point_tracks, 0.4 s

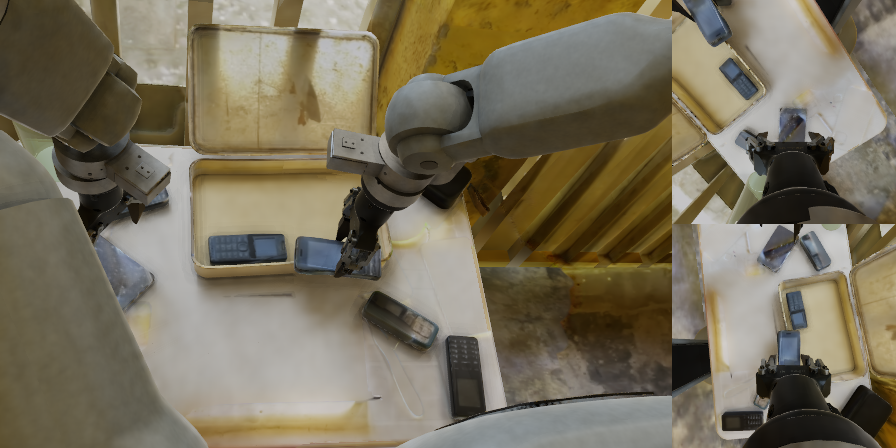R 3 45 922, -33 50 80, 4 -84 54, 56. L -299 31 870, -19 52 83, -51 68 -54, 95. Camera 861, 19 -52 -83
0: (369.7, 211.9, 0.827)
1: (337.3, 279.5, 0.902)
2: (339.1, 233.3, 0.943)
10: (101.9, 197.7, 0.770)
11: (80.5, 278.3, 0.839)
12: (140.2, 218.0, 0.901)

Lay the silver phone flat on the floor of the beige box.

0: (370.6, 190.6, 0.847)
1: (341.6, 255.5, 0.926)
2: (338.4, 217.8, 0.959)
10: (87.3, 202.0, 0.771)
11: (65.1, 281.5, 0.840)
12: (129.3, 222.8, 0.902)
